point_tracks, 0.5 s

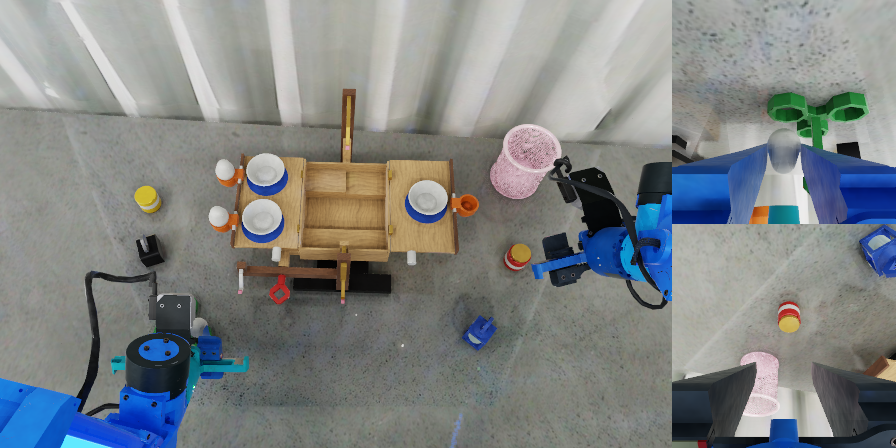R 303 35 708, -12 1 99, -97 22 -12, 48. L -197 153 758, 1 -34 94, -100 -2 0, 26. Camera 802, 1 -42 -91
0: (627.5, 254.6, 0.589)
1: (591.7, 244.6, 0.712)
2: (543.6, 256.6, 0.704)
10: (170.1, 386.9, 0.645)
11: (178.9, 333.1, 0.758)
12: (211.9, 333.7, 0.758)

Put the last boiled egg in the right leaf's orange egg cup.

0: (627.4, 254.7, 0.589)
1: (591.9, 244.6, 0.712)
2: (543.2, 256.7, 0.704)
10: (209.6, 373.3, 0.602)
11: (223.6, 318.2, 0.716)
12: (254.3, 323.2, 0.714)
